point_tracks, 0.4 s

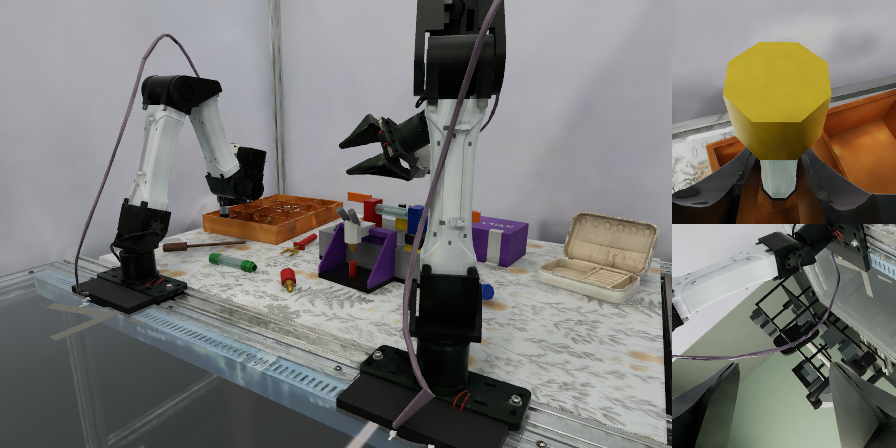R 29 -121 828, -78 40 48, 21 89 -40, 54. L -316 -77 1269, -61 -13 78, 79 -21 58, 21. Camera 350, -1 -97 -26
0: (408.5, 124.0, 0.771)
1: (347.5, 140.8, 0.843)
2: (356.8, 174.7, 0.813)
10: (242.2, 200.5, 1.175)
11: (229.8, 195.3, 1.281)
12: (216.1, 197.9, 1.257)

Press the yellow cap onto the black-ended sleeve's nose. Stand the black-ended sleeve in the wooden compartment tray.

0: (408.5, 123.9, 0.771)
1: (347.4, 140.7, 0.843)
2: (356.8, 174.7, 0.813)
10: (242.1, 199.5, 1.175)
11: (226.3, 194.9, 1.274)
12: (219.6, 196.2, 1.263)
